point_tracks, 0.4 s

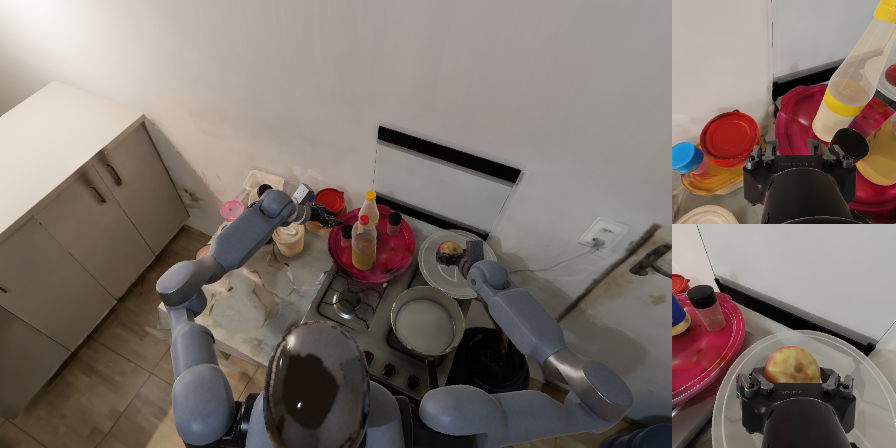R 380 91 1381, -7 -18 98, 99 -10 5, 81. L 6 -21 1431, 61 9 78, 58 62 -53, 47. Camera 1422, -2 -57 -82
0: (462.2, 260.6, 1.263)
1: (434.3, 252.6, 1.378)
2: (463.9, 249.3, 1.383)
10: (315.3, 214.2, 1.337)
11: (343.5, 224.0, 1.414)
12: (332.2, 212.2, 1.449)

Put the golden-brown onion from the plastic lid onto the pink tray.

0: (462.3, 261.1, 1.263)
1: (440.5, 252.7, 1.380)
2: (458.1, 250.8, 1.383)
10: (318.1, 209.8, 1.358)
11: (344.6, 220.2, 1.437)
12: (334.0, 209.6, 1.470)
